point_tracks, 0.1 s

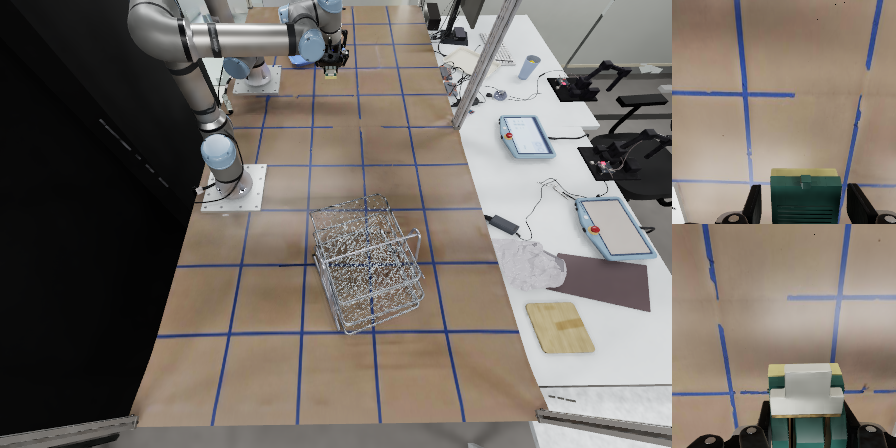R -21 -617 1143, -1 16 99, -100 1 -1, 46. L -23 -684 1177, 1 75 66, 100 -3 1, 60. Camera 1005, -1 -49 -87
0: (330.3, 46.9, 1.025)
1: (338.9, 70.0, 1.144)
2: (322.5, 70.1, 1.143)
10: (329.5, 22.6, 1.098)
11: (340.1, 57.8, 1.177)
12: (320.6, 58.2, 1.176)

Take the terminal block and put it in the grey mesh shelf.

0: (330.1, 45.6, 0.995)
1: (334.0, 69.4, 1.114)
2: (327.4, 69.5, 1.114)
10: (329.5, 13.4, 1.094)
11: (340.2, 49.3, 1.173)
12: (320.7, 49.8, 1.173)
